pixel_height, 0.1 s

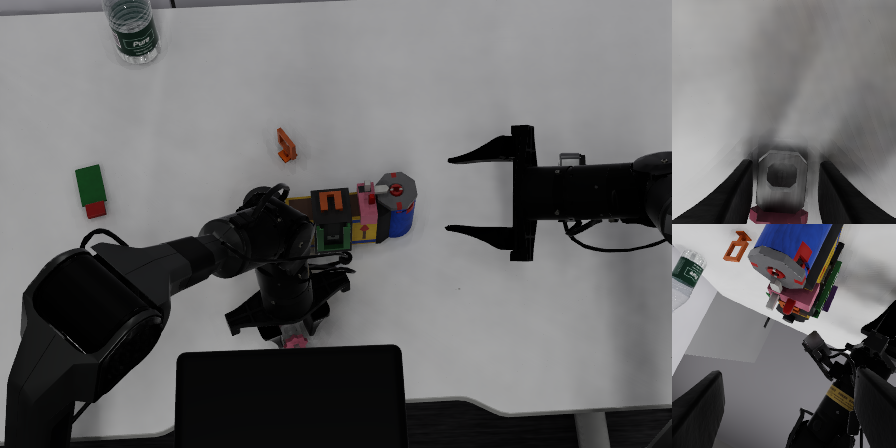R 140 984 527, -86 46 23, -1 44 -90, 68. L -52 1131 422, 4 99 -13, 92 2 40, 33. Camera 1144, 0 89 45, 100 0 0

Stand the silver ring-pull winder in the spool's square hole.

R462194160500500500501 L293329015500500500479
